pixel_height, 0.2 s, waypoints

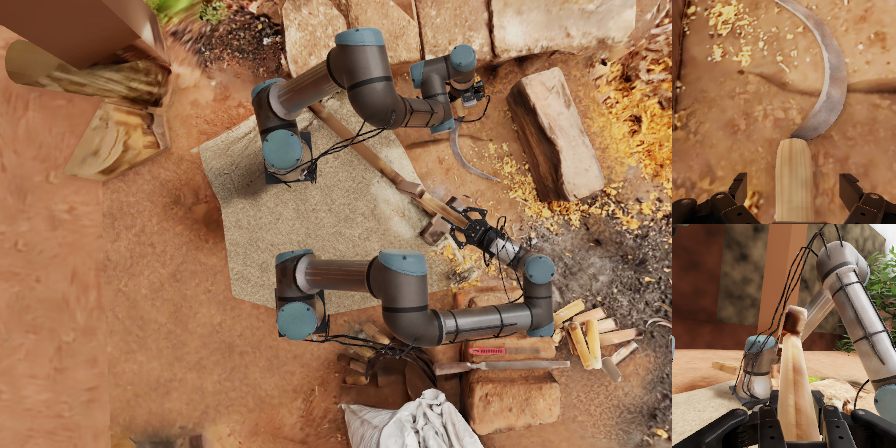R 326 1731 19, -83 8 55, 54 -12 84, 33. L 423 2028 394, 17 95 -25, -96 11 -26, 87. Camera 2050, 0 100 -1, 100 0 0

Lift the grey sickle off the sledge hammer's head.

R449214319500500500467 L460104020500500500501
